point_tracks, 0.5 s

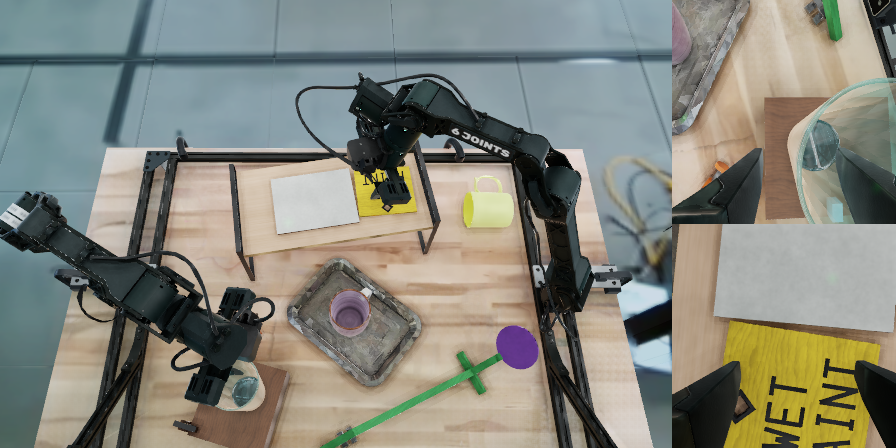R 70 -85 1002, -33 50 80, -26 -86 43, 61. L -160 229 840, 38 53 76, -25 85 -47, 38. Camera 1072, -1 -43 -91
0: (396.2, 144.9, 0.906)
1: (376.7, 198.9, 0.984)
2: (365.1, 165.7, 1.019)
10: (200.0, 333.3, 0.749)
11: (235.8, 376.1, 0.826)
12: (247.5, 342.5, 0.854)

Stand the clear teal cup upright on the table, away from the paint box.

0: (396.2, 144.9, 0.906)
1: (376.7, 198.9, 0.985)
2: (365.2, 166.0, 1.019)
10: (201.0, 333.9, 0.752)
11: (240.4, 365.3, 0.838)
12: (244.4, 353.8, 0.847)
